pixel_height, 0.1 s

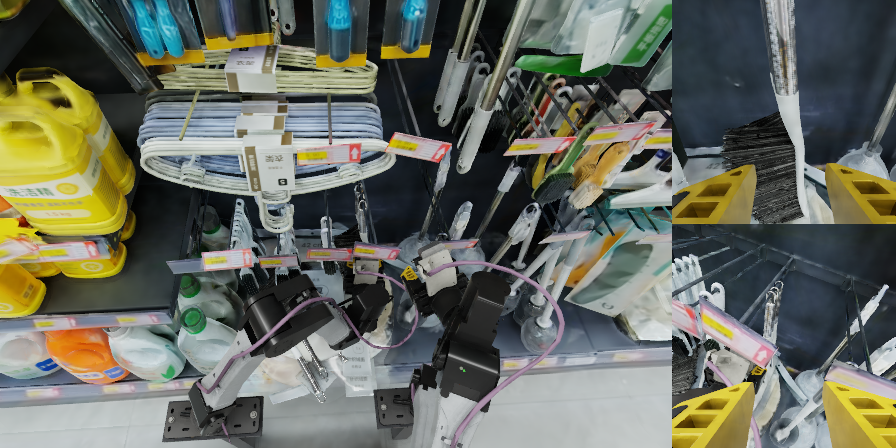R 166 660 363, -26 36 90, 90 -24 36, 43. L 73 890 507, 3 14 99, 100 -1 -3, 43. Camera 1245, 0 82 57, 100 0 0

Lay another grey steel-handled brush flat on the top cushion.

R423267585500500500501 L364256371505497491501
